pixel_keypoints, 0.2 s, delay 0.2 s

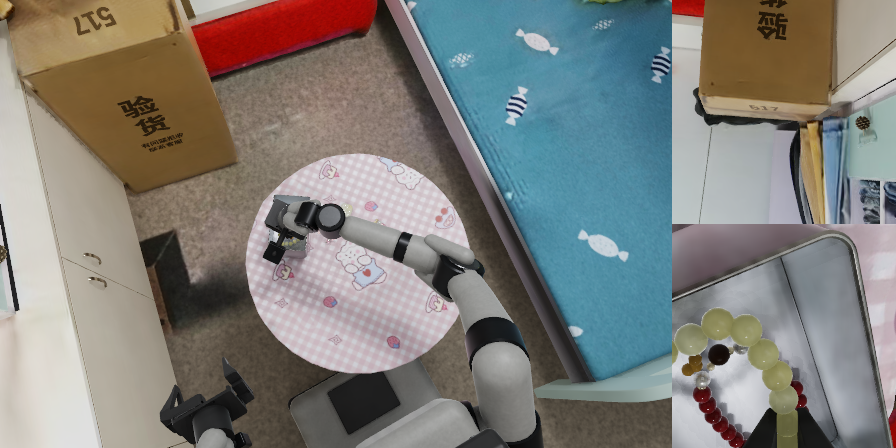R -135 5 1293, -28 18 94, -88 -44 -18, 7. L -230 263 874, -37 -47 80, -87 49 -11, 89. Camera 1291, 0 -30 -95

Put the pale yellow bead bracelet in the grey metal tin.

R456494513450509511443504512
